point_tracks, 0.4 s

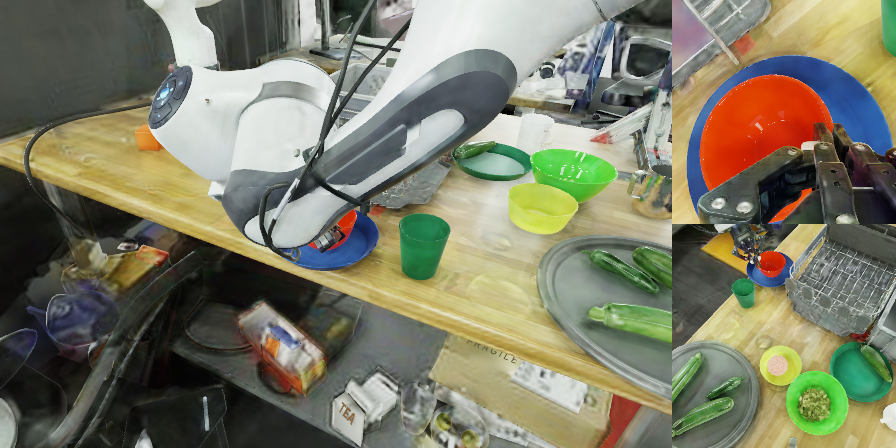R -1 14 676, 46 38 80, 40 72 -57, 7. Camera 440, 1 -83 -55
0: (294.4, 201.0, 0.580)
1: (331.9, 226.8, 0.684)
2: (338.7, 239.3, 0.669)

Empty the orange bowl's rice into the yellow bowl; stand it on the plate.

0: (293.6, 202.9, 0.582)
1: (332.0, 228.7, 0.685)
2: (337.2, 238.2, 0.673)
